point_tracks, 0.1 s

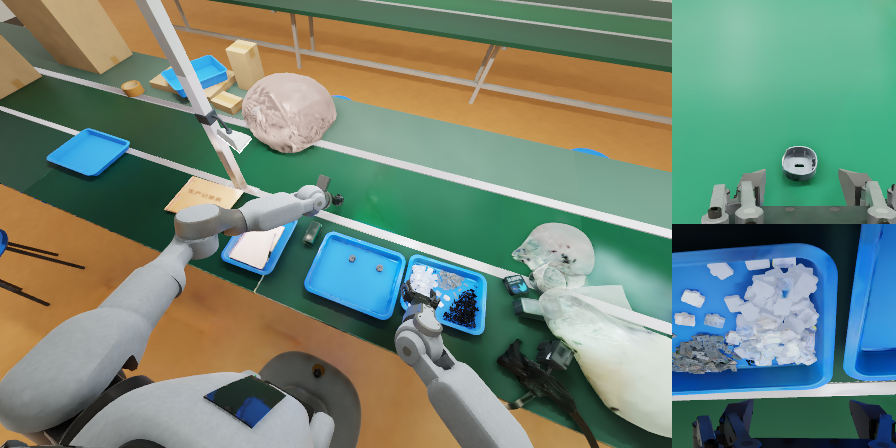R 271 200 796, 31 -19 93, -90 -37 23, 69. L 6 -121 1122, 32 -13 94, 89 38 -25, 54. Camera 922, -2 -51 -86
0: (420.1, 304.2, 0.685)
1: (433.7, 291.9, 0.786)
2: (406.6, 280.2, 0.807)
10: (328.1, 198.3, 1.009)
11: (344.6, 200.4, 1.113)
12: (330.0, 194.6, 1.131)

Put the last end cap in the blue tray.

0: (420.1, 304.3, 0.685)
1: (433.7, 292.0, 0.786)
2: (406.4, 280.3, 0.807)
10: (328.1, 197.8, 1.008)
11: (344.7, 199.9, 1.112)
12: (330.1, 194.1, 1.130)
